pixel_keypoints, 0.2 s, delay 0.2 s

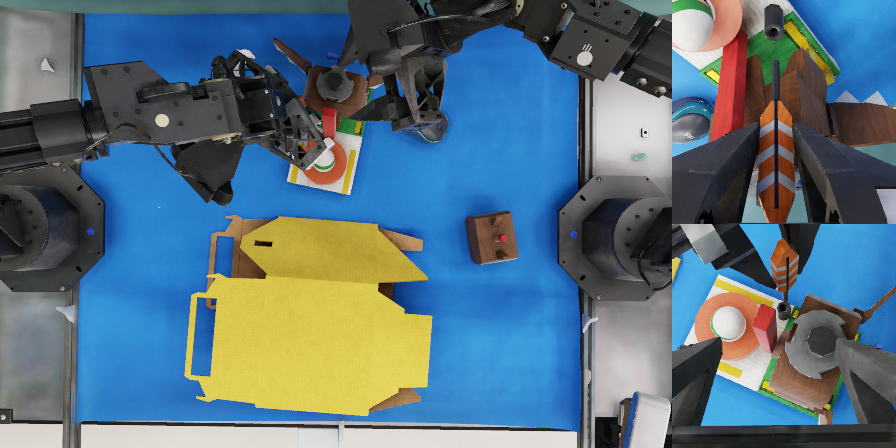R 25 -170 523, -63 13 77, -21 -98 0, 64. L -53 -154 571, 24 -25 94, -68 -73 -2, 17. Camera 722, 0 -2 -100

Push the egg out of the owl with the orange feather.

R596227508526345504512242507 L433349557460344549470360547
